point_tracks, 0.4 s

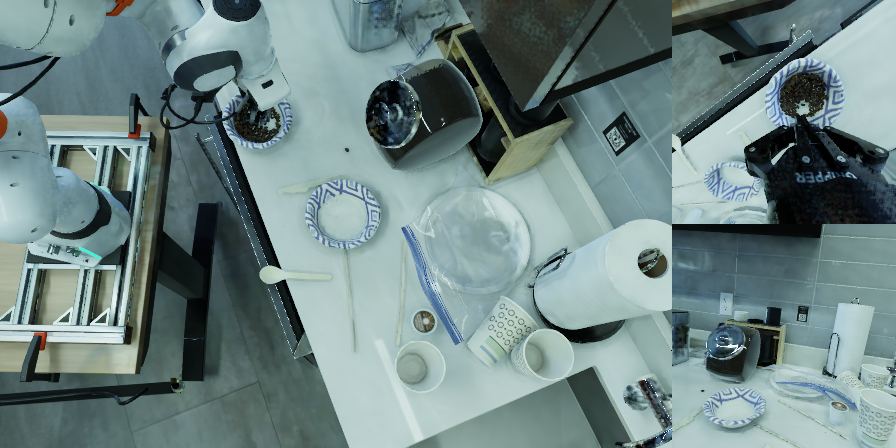R -150 -228 1120, -1 30 95, 23 -93 29, 5. Camera 1071, 0 -30 -95
0: (257.3, 84.7, 1.005)
1: (263.2, 121.0, 1.116)
2: (266.3, 110.8, 1.123)

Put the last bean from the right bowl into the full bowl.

0: (249.1, 85.6, 1.039)
1: (256.6, 119.8, 1.151)
2: (259.1, 111.7, 1.157)
